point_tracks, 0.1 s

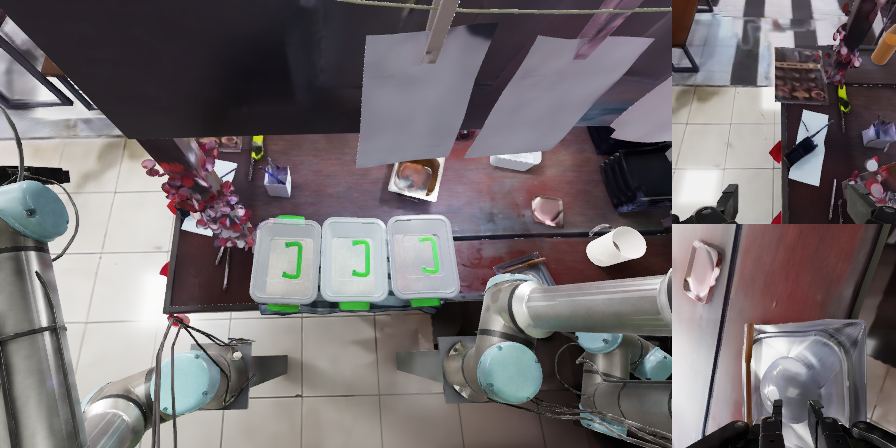R 620 214 1025, -19 -29 94, 24 92 32, 25. L -542 -86 644, 0 -12 99, 100 -3 0, 88. Camera 1094, 0 -35 -94
0: (580.1, 318.4, 0.912)
1: (545.4, 289.9, 1.018)
2: (546.0, 302.7, 1.032)
10: (-22.4, 176.7, 0.525)
11: (72.7, 176.8, 0.644)
12: (15.1, 178.5, 0.644)

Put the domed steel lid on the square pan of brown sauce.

0: (583.6, 330.1, 0.914)
1: (549.5, 297.1, 1.013)
2: (548.7, 308.9, 1.031)
10: (-22.5, 176.7, 0.525)
11: (72.7, 176.8, 0.644)
12: (15.0, 178.5, 0.644)
